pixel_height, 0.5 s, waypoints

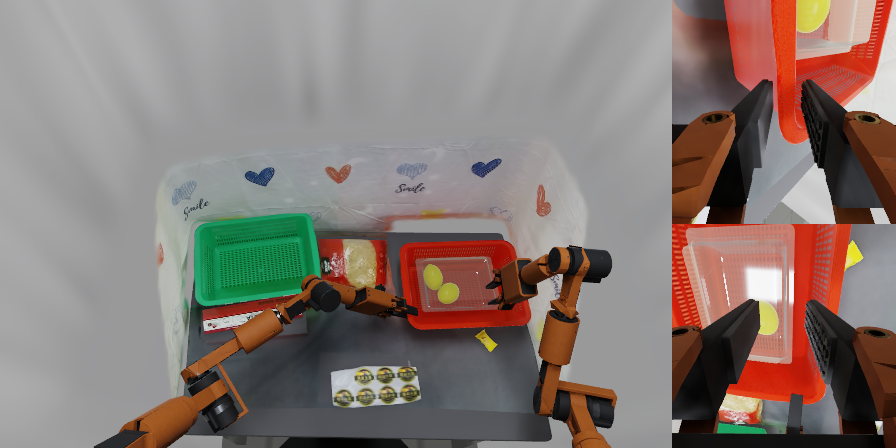R 414 1125 444, -6 98 17, 3 18 -98, 33. L 218 1228 431, 79 62 2, 62 -79 2, 20. Camera 1330, 1 87 50, 100 -2 0

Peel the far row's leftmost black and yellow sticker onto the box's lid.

R466308204497457495530 L388319115480476508516
